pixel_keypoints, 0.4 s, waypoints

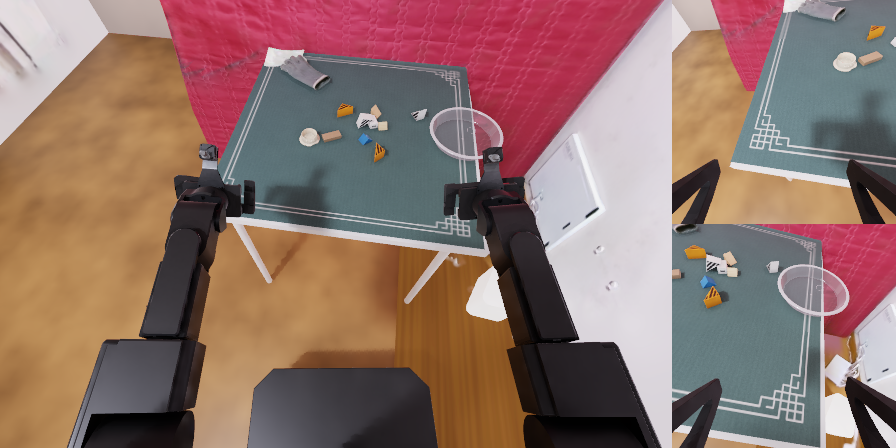R 294 -81 641, 8 -46 88, 99 -9 -14, 99. L -240 -85 641, -9 -46 89, 99 6 13, 99. Base. Camera 711, 1 -50 -87

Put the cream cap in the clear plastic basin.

B520495515
